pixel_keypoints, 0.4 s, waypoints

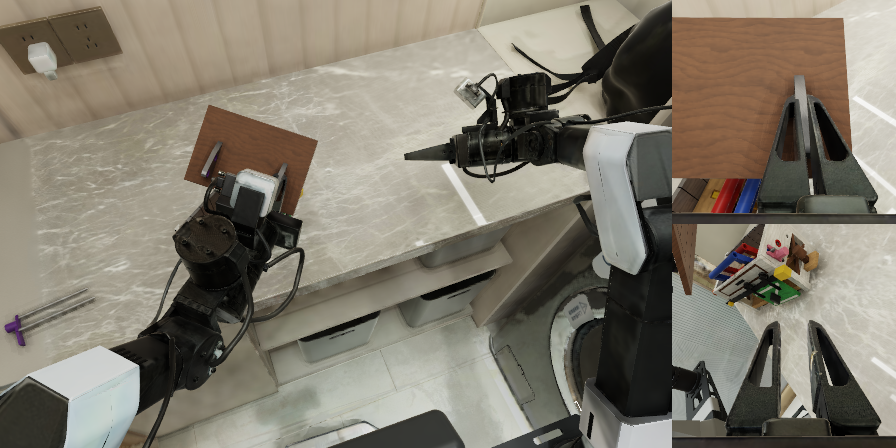R 123 -108 695, -97 9 22, 20 -18 96, 18. L -79 -55 592, 26 -75 61, 95 32 -1, 7. Camera 675, 0 -52 -85

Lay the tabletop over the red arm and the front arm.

R657384500577399504578398497 L479543651530462603519450603
